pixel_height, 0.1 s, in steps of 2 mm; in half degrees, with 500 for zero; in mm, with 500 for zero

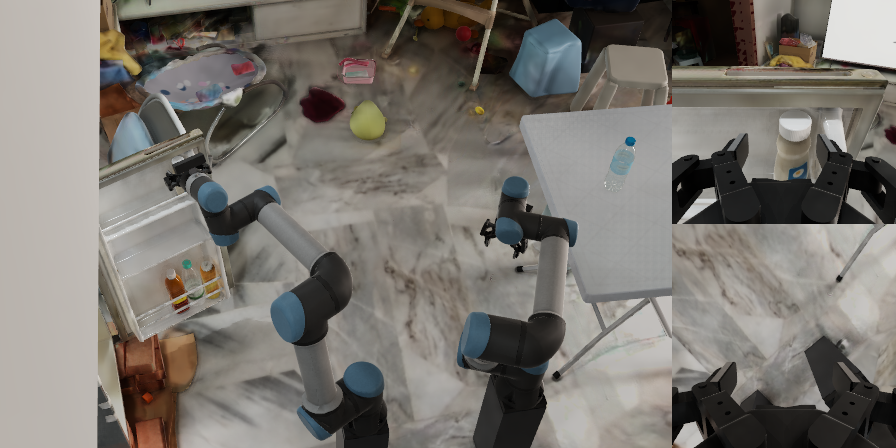R 514 2038 1617, 0 100 0, 85 0 -52, 85. L -465 1806 1737, -47 42 77, 85 -2 53, 61. Camera 2800, 0 76 65, 100 0 0

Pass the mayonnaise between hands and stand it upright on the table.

L178161489504500502501
